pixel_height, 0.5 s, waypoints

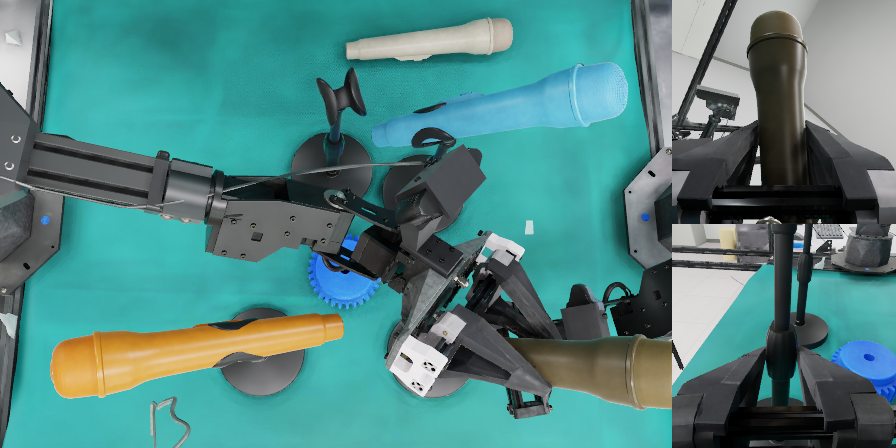R 112 670 -9, -98 12 -15, -15 -1 99, 23. L 158 467 -15, 79 -19 -58, -58 -51 -63, 33. Camera 798, -1 98 20, 100 1 0

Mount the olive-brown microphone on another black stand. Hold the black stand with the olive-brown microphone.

R442353124498501505477 L553368330497503498467
